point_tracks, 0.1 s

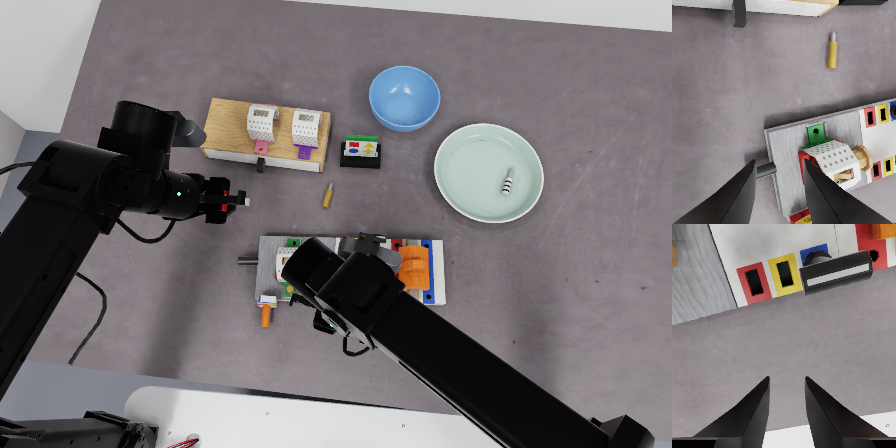R 22 149 656, 1 33 95, 96 27 -10, 22. L -166 -26 642, 36 9 93, 93 6 -37, 28. Camera 763, 0 -31 -95
0: (353.3, 312.3, 0.543)
1: (337.6, 319.2, 0.658)
2: (364.4, 327.3, 0.654)
10: (163.0, 194.2, 0.530)
11: (236.5, 207.2, 0.633)
12: (209.2, 205.6, 0.650)

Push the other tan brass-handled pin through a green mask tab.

0: (369.2, 320.6, 0.542)
1: (349.5, 325.0, 0.658)
2: (376.5, 333.1, 0.654)
10: (185.3, 194.5, 0.543)
11: (251.7, 203.7, 0.648)
12: (223.7, 201.9, 0.664)
